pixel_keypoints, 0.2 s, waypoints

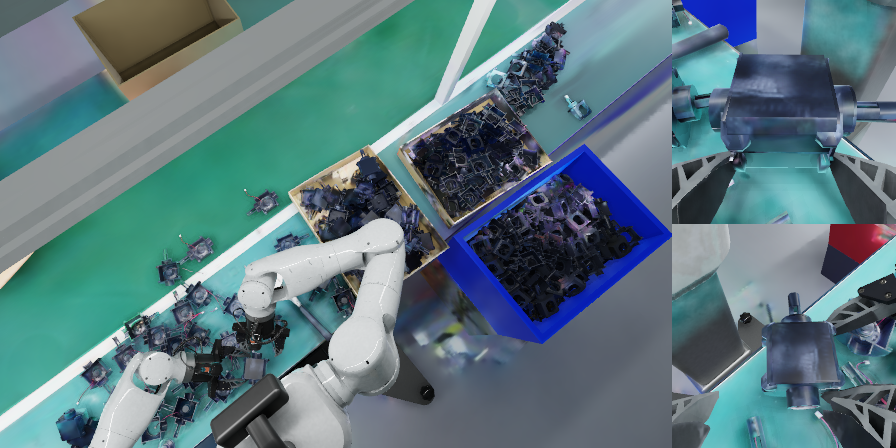R -201 345 1082, -7 82 57, -99 -12 4, 69. L -261 415 1134, 79 22 58, -5 95 -30, 54. Camera 1260, 0 -29 -96

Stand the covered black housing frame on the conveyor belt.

R430628477450676480414669480 L350712464394713476394695465
